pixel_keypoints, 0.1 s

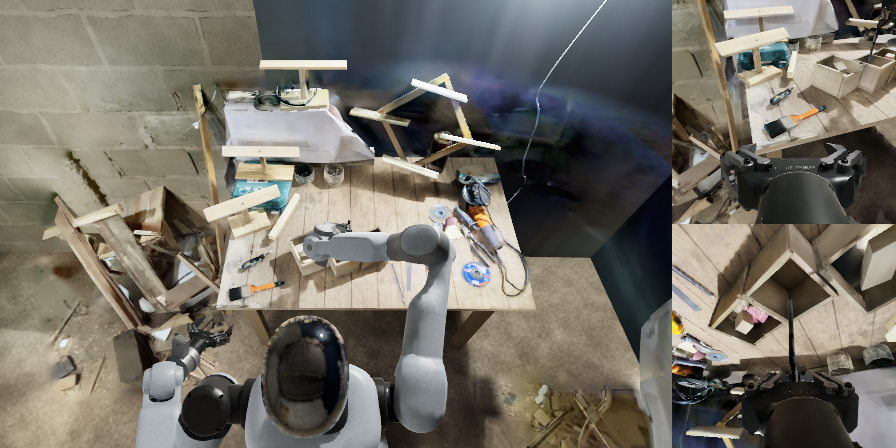R 44 6 1416, 31 -20 93, -92 -33 23, 8. L -391 324 1281, 21 -32 92, 96 23 -14, 102. Camera 1369, 0 -56 -83

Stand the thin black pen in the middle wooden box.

R502518513514508513509506511
